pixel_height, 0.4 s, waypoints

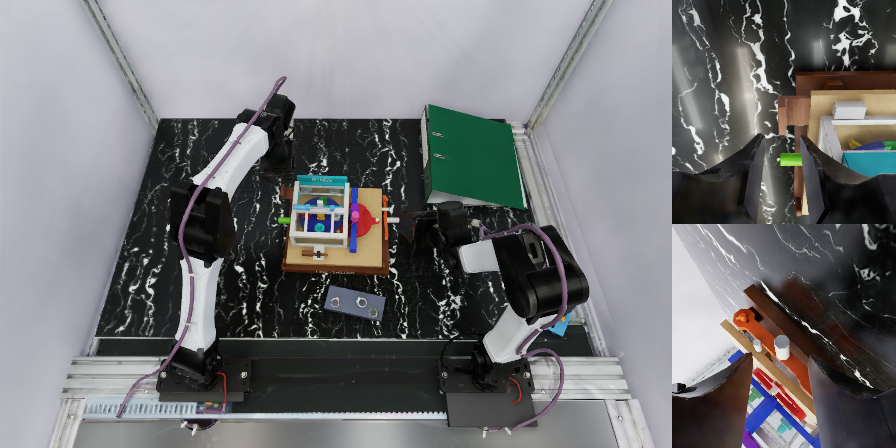R 172 921 549, -27 63 73, -2 75 -66, 46. L -148 856 644, 2 94 34, 100 0 -5, 30. Camera 968, -1 86 51, 100 1 0

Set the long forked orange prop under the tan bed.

R402222037500501499490 L282183094500500500501
